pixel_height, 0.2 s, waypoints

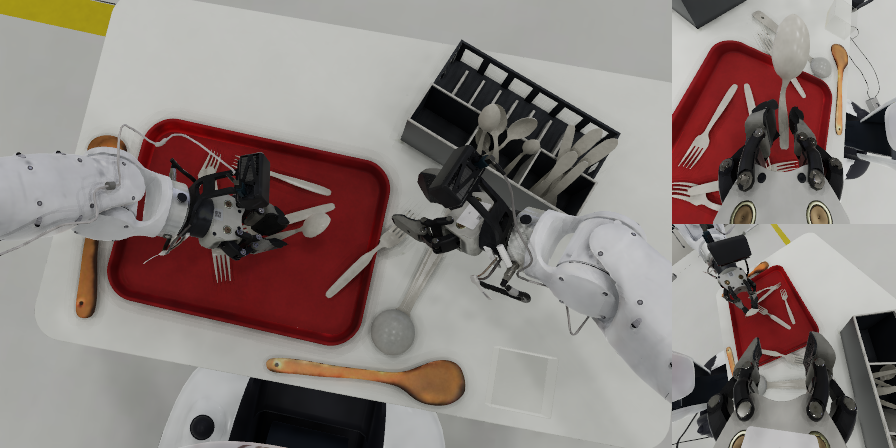R 98 808 167, -80 47 39, 54 26 80, 61. L -85 902 136, 82 55 -13, 5 -29 -95, 15. Camera 998, 0 99 17, 100 0 0

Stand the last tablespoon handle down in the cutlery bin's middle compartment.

R394214178506485508501 L298229095502512487485
